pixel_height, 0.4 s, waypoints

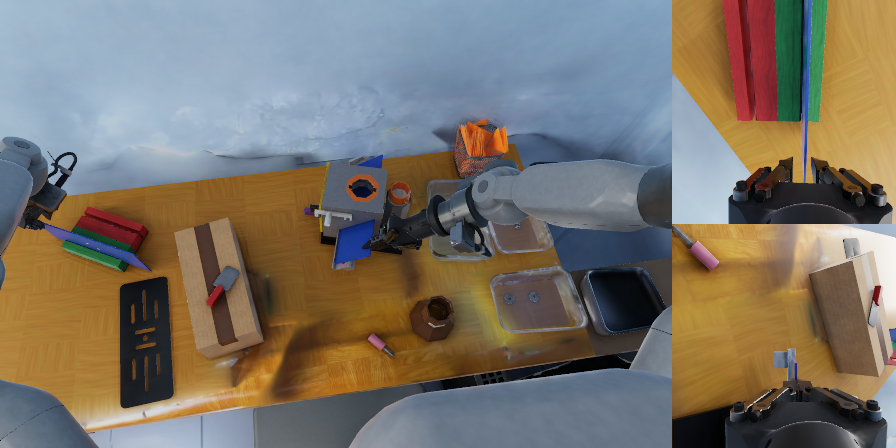R 61 864 373, -71 70 -1, -70 -71 11, 3. L -634 883 440, -34 93 12, -33 0 -94, 22. Camera 990, 0 90 44, 100 0 0

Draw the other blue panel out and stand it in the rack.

R362272128500500500497 L057234144514517484501
